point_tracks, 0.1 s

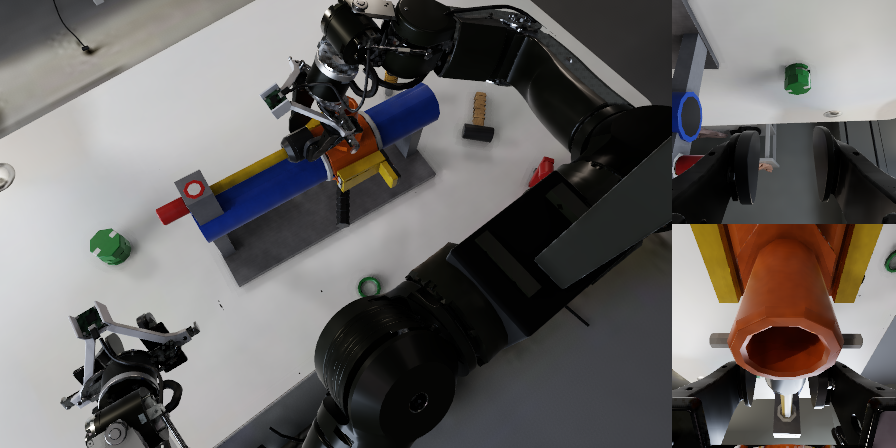R -50 -127 729, -44 55 71, 50 81 -31, 48. L -266 141 622, -37 -30 88, -85 48 -20, 38. Camera 852, 0 -37 -93
0: (338.2, 82.1, 0.644)
1: (293.2, 125.0, 0.740)
2: (314.5, 158.2, 0.719)
10: (132.4, 386.6, 0.517)
11: (112.2, 343.5, 0.617)
12: (153.5, 320.2, 0.628)

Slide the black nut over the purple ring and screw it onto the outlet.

0: (341.7, 88.0, 0.640)
1: (296.9, 133.5, 0.732)
2: (313.6, 158.6, 0.719)
10: (132.5, 386.3, 0.517)
11: (111.7, 343.5, 0.616)
12: (154.0, 319.7, 0.628)
